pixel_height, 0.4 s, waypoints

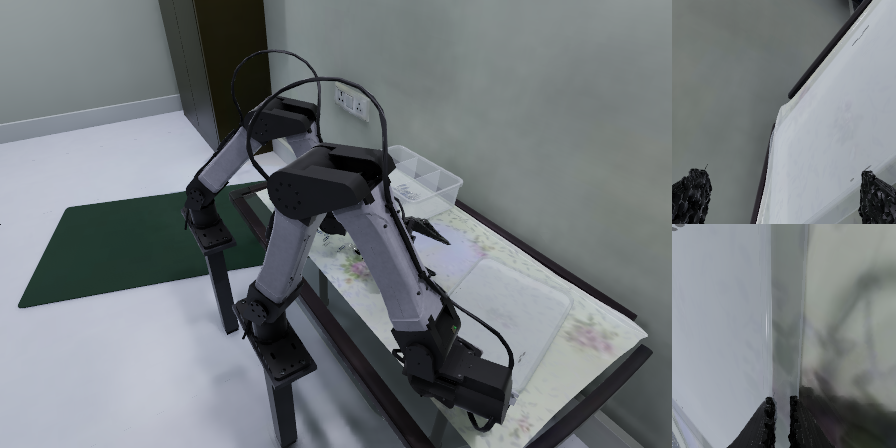R 221 614 422, 50 67 55, -45 74 -49, 9. L 207 541 620, 81 7 -58, -32 88 -34, 69. Camera 631, 0 59 80, 100 0 0

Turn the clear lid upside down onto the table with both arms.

R452357035487503526491 L437257091500500500499
